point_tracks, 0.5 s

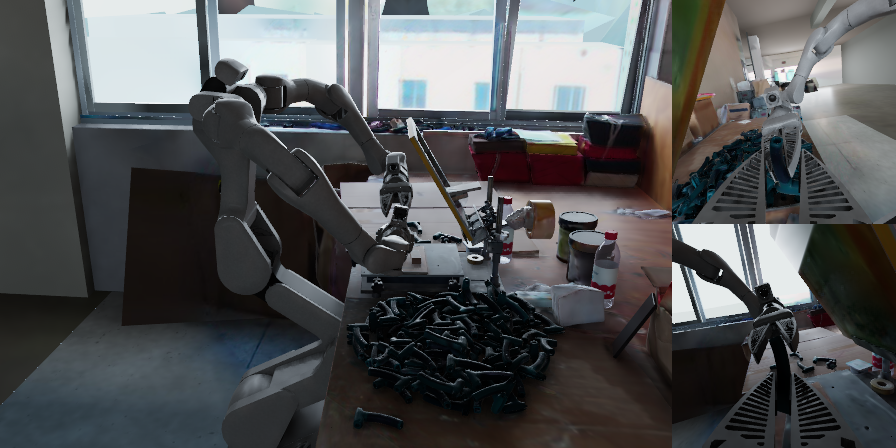R 177 10 1867, 13 -19 97, 98 19 -9, 18. L 174 -37 1891, -10 48 -87, -98 10 16, 44. Base. Camera 809, 0 -94 -34
0: (395.7, 236.3, 1.751)
1: (390.7, 226.3, 1.869)
2: (403.6, 228.9, 1.866)
10: (395.9, 193.4, 1.996)
11: (384.5, 212.4, 1.896)
12: (406.2, 210.2, 1.886)
base: (0.000, 0.000, 0.000)

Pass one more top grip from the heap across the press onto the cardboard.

0: (394.9, 237.0, 1.759)
1: (391.9, 226.3, 1.876)
2: (399.8, 227.8, 1.874)
10: (396.2, 194.6, 1.989)
11: (385.9, 212.7, 1.888)
12: (404.9, 210.9, 1.879)
